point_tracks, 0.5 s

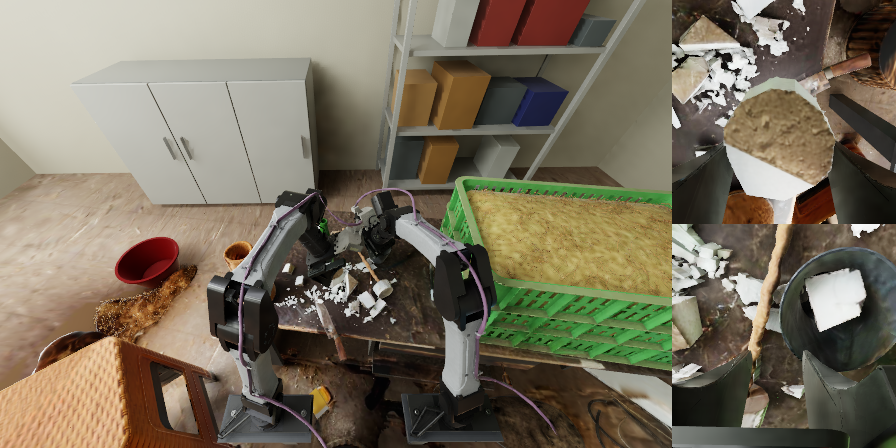R 135 99 884, -26 36 90, 79 -46 41, 37. L -22 138 706, 51 67 54, 2 62 -79, 62. Camera 802, -1 -70 -71
0: (390.0, 242.4, 0.777)
1: (368.5, 256.6, 0.873)
2: (380.5, 248.3, 0.896)
10: (303.1, 246.8, 0.641)
11: (328.2, 285.6, 0.673)
12: (328.3, 262.7, 0.738)

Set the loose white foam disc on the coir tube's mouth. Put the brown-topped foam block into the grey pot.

0: (382.5, 253.8, 0.743)
1: (368.5, 265.0, 0.852)
2: (381.8, 258.3, 0.861)
10: (268.0, 234.5, 0.572)
11: (303.3, 260.0, 0.649)
12: (291.9, 246.2, 0.686)
